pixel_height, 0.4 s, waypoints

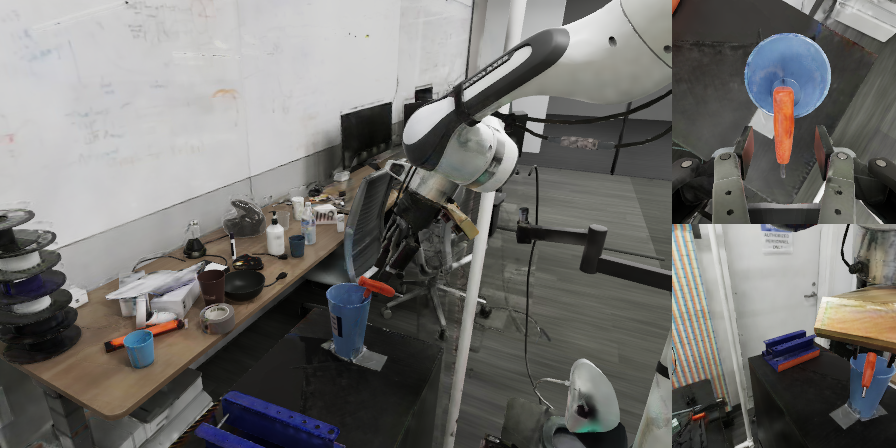R 90 393 736, -42 90 -3, -5 1 100, 50. Camera 581, 0 37 93, 100 0 0

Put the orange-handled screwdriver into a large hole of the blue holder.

R375285156503495501499
